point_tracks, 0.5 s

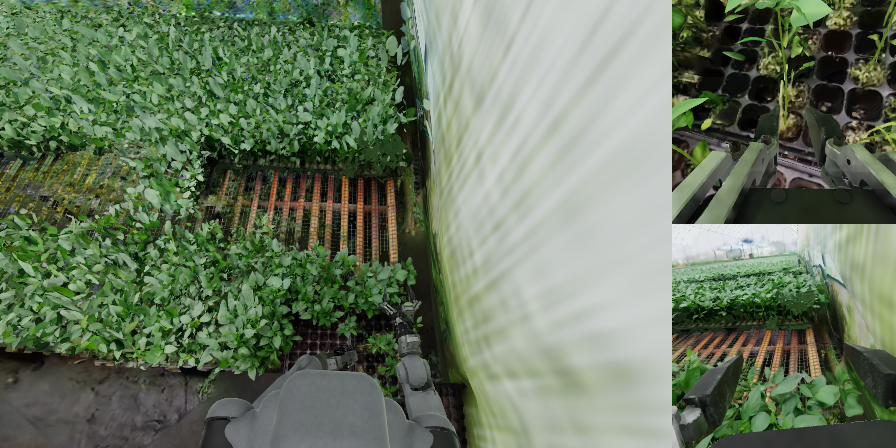R 226 235 1226, -6 -78 63, 100 -6 2, 88. L 99 530 1379, 67 5 74, 24 93 -28, 24. Camera 1563, 1 -49 -87
0: (403.0, 318.1, 1.150)
1: (382.3, 288.2, 1.224)
2: (411.3, 286.3, 1.227)
10: (340.8, 358.2, 1.290)
11: (361.1, 356.4, 1.373)
12: (358.4, 345.4, 1.385)

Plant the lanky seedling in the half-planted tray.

0: (403.0, 318.1, 1.150)
1: (382.3, 288.2, 1.224)
2: (411.3, 286.2, 1.226)
10: (346.1, 355.9, 1.315)
11: (365.5, 353.9, 1.399)
12: (362.6, 343.2, 1.411)
